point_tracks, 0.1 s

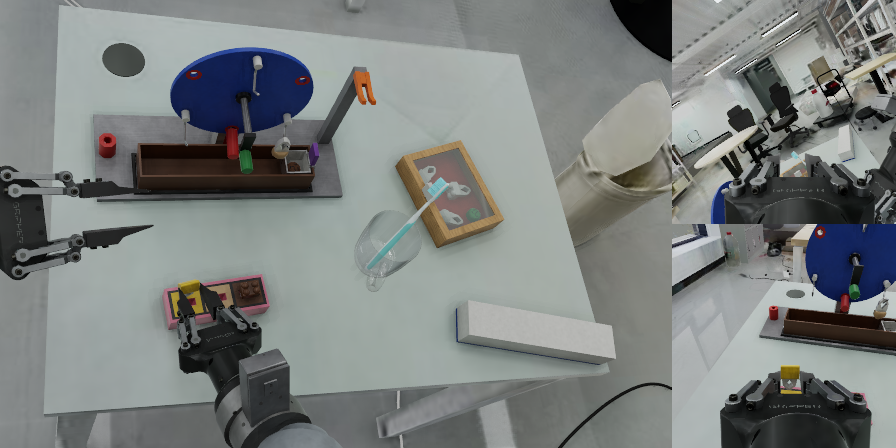R -172 80 819, -46 -52 72, 88 -21 42, 22. L -175 -13 613, 88 -11 47, 7 99 12, 30. Camera 880, 31 -42 -86
0: (226.6, 358.1, 0.733)
1: (173.8, 295.8, 0.810)
2: (208.3, 287.0, 0.828)
10: (-11.1, 224.8, 0.556)
11: (141.8, 237.2, 0.616)
12: (136.3, 181.2, 0.610)

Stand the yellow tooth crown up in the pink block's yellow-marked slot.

0: (224.8, 356.4, 0.737)
1: (181.8, 293.6, 0.820)
2: (205.3, 288.4, 0.832)
10: (-11.1, 224.7, 0.556)
11: (141.9, 237.3, 0.616)
12: (136.3, 181.0, 0.610)
